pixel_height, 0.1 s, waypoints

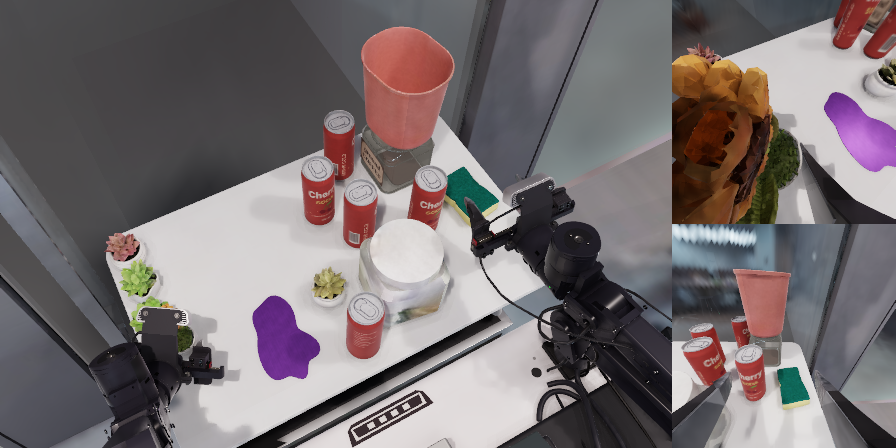R 250 849 583, -41 14 90, 91 -6 42, 87. L -247 972 381, 6 65 76, 100 0 -7, 58. Camera 1035, 0 85 53, 100 0 0

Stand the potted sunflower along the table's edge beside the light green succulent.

L175357038500502501459
